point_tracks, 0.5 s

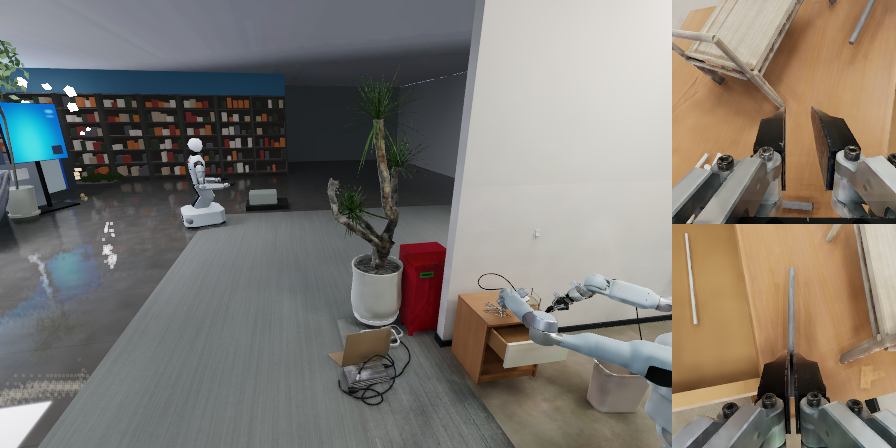R 1217 512 1856, -61 65 45, 2 -56 83, 3. L 1060 494 1858, 57 38 73, 43 62 -66, 17. Camera 1481, 0 -95 -32
0: (565.0, 300.9, 1.801)
1: (546.8, 313.8, 1.846)
2: (544.7, 310.6, 1.865)
10: (515.1, 304.9, 1.771)
11: (521.0, 311.5, 1.846)
12: (516.0, 306.5, 1.870)

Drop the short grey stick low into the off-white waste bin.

0: (590.0, 301.2, 1.758)
1: (573.0, 316.0, 1.802)
2: (570.8, 313.4, 1.819)
10: (517.9, 306.3, 1.756)
11: (520.5, 310.9, 1.846)
12: (514.3, 306.7, 1.866)
